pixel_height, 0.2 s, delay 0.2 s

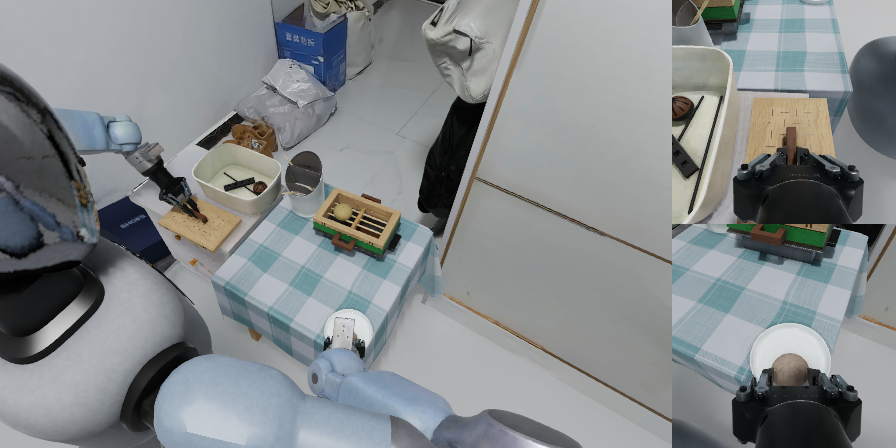R 22 977 415, 8 82 57, 99 0 -13, 45. L -420 948 793, 51 82 -26, -49 2 -87, 14. Camera 1001, 0 78 62, 100 0 0

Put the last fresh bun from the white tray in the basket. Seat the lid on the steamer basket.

R347337034500500500493 L196213064500500500493
